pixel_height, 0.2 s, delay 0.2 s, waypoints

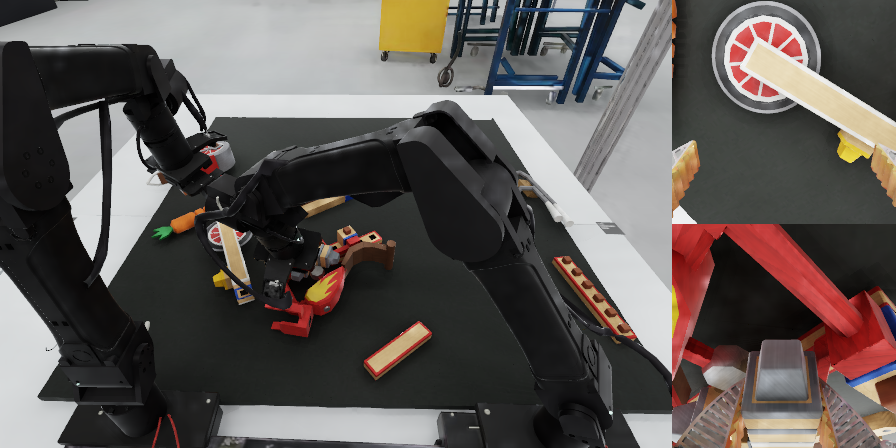R -73 491 458, 13 90 41, -96 1 29, 31. L -257 394 538, 12 98 17, 80 0 -60, 89. Camera 566, -1 66 76, 100 1 0

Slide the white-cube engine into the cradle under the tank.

R300267063499500502469 L199195173500499500499
